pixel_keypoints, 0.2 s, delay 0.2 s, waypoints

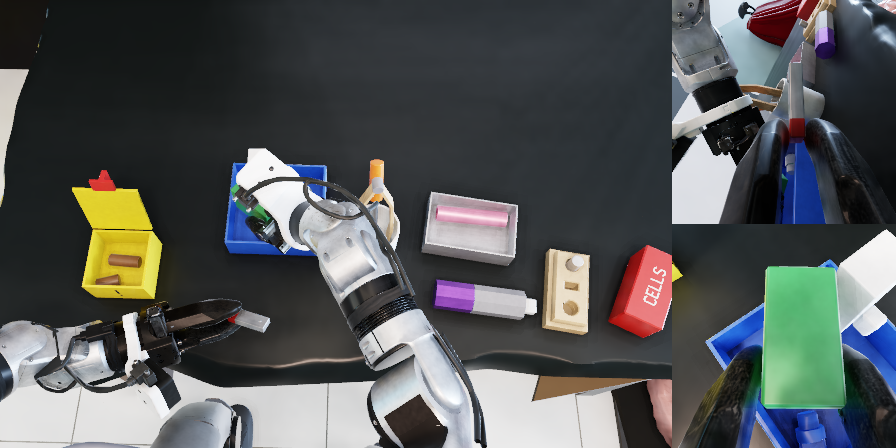R -87 -18 740, -54 -16 82, 64 -72 28, 30. L -114 100 659, 95 -24 18, 6 74 67, 8. Camera 740, 0 -38 -92

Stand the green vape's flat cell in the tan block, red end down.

R481509523415513518447458522 L310723514419677495414657507
